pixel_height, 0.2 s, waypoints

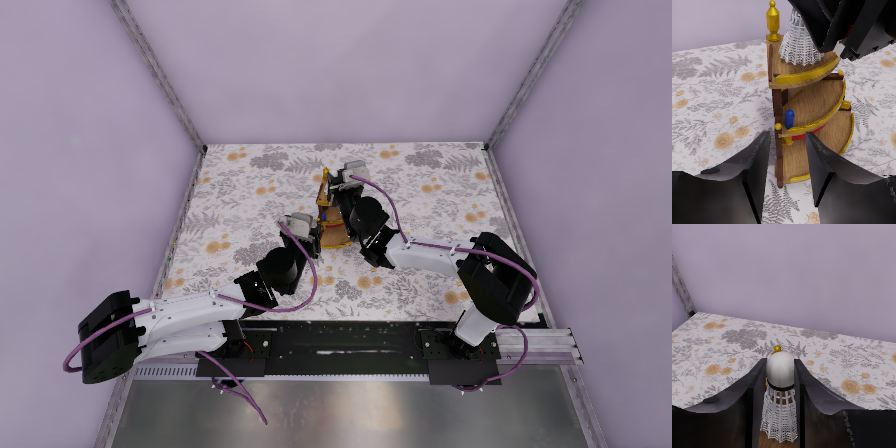R -15 583 497, -30 -17 94, 94 8 32, 22. L -73 647 381, 28 4 96, 96 -1 -28, 29. Camera 858, -2 86 51, 100 2 0

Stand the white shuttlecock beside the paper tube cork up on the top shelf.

R334175273500500498496 L312225212501500499501
